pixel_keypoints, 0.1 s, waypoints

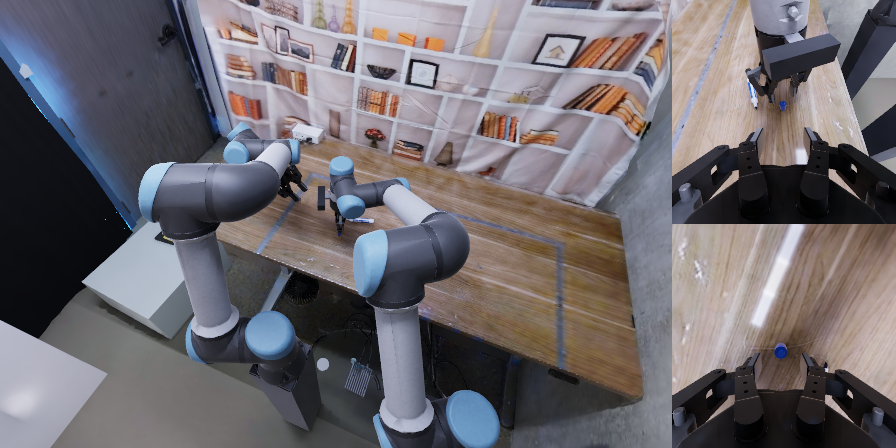R 14 0 1256, -1 62 79, -1 -79 62, 45. L -131 -112 1205, 66 65 39, -38 73 -57, 45. Camera 1054, 0 -62 -79

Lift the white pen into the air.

R518462522517505519517482523 L440418500459464498469442503
